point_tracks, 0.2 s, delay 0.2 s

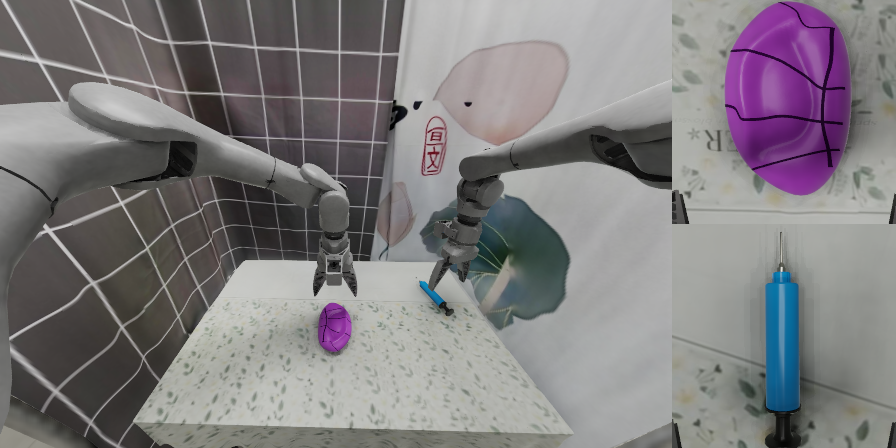R 383 204 664, 2 89 46, 96 -15 25, 119. L -2 224 630, 1 83 55, -100 0 1, 119. Base. Camera 614, -1 -88 -48
0: (456.2, 254.6, 0.609)
1: (430.1, 287.7, 0.647)
2: (462.8, 278.5, 0.682)
10: (334.9, 266.5, 0.564)
11: (314.2, 292.4, 0.631)
12: (356.5, 292.6, 0.629)
base: (0.000, 0.000, 0.000)

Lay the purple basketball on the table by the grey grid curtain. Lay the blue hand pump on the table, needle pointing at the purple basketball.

0: (453.9, 254.8, 0.619)
1: (435.3, 285.2, 0.664)
2: (453.5, 280.4, 0.684)
10: (335.0, 270.9, 0.558)
11: (314.1, 296.6, 0.626)
12: (356.9, 297.2, 0.622)
